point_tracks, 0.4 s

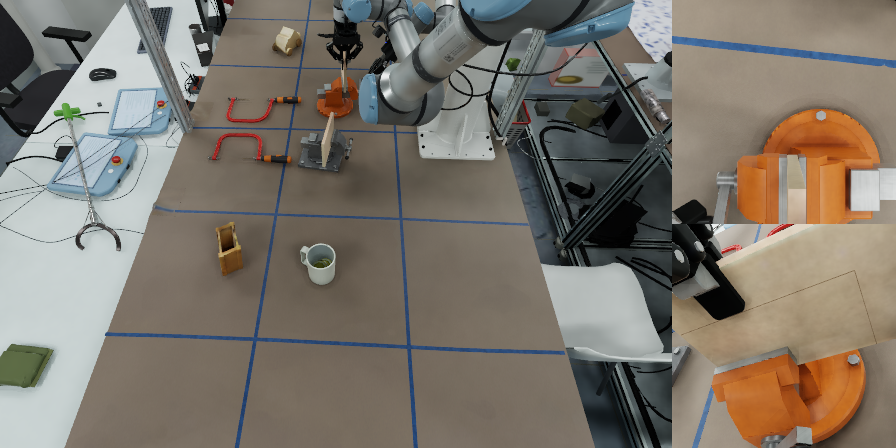R 119 -553 1481, -65 67 36, -6 -52 85, 20. L 31 -580 1404, 0 57 82, -100 6 -3, 10. Camera 998, 0 -57 -82
0: (388.3, 55.2, 1.438)
1: (367.3, 82.0, 1.464)
2: (366.0, 79.9, 1.498)
10: (344.8, 33.6, 1.305)
11: (340.3, 65.8, 1.403)
12: (348.5, 65.5, 1.404)

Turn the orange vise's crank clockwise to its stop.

0: (386.7, 61.4, 1.472)
1: (366.2, 87.5, 1.498)
2: (365.0, 85.4, 1.532)
10: (344.8, 33.7, 1.305)
11: (341.6, 65.8, 1.403)
12: (347.2, 65.5, 1.404)
